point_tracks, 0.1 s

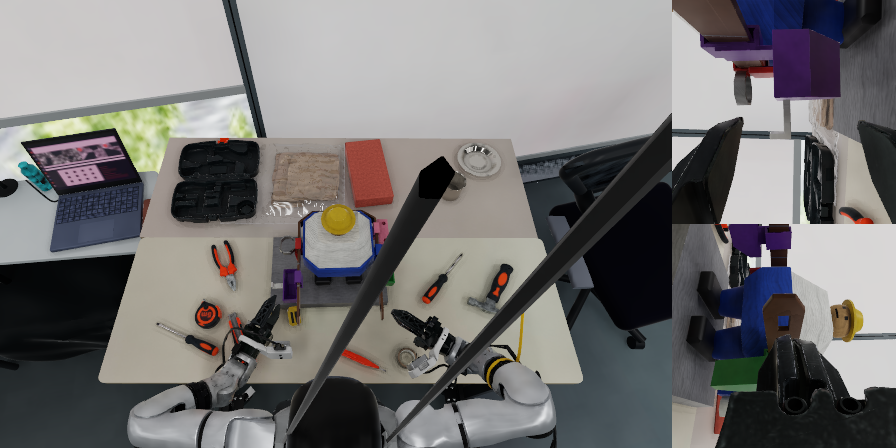R 130 195 834, -83 -48 27, -1 -49 -87, 0. L -141 186 896, 44 -78 45, 0 50 87, 60. Camera 981, 0 -49 -87
0: (446.3, 345.1, 0.801)
1: (395.3, 315.0, 0.842)
2: (396.5, 312.4, 0.825)
10: (247.3, 351.5, 0.842)
11: (277.7, 309.1, 0.930)
12: (273.0, 298.2, 0.861)

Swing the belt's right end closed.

0: (446.3, 345.7, 0.801)
1: (395.3, 315.8, 0.843)
2: (396.5, 313.2, 0.826)
10: (247.3, 351.5, 0.842)
11: (277.6, 309.1, 0.931)
12: (272.9, 298.2, 0.861)
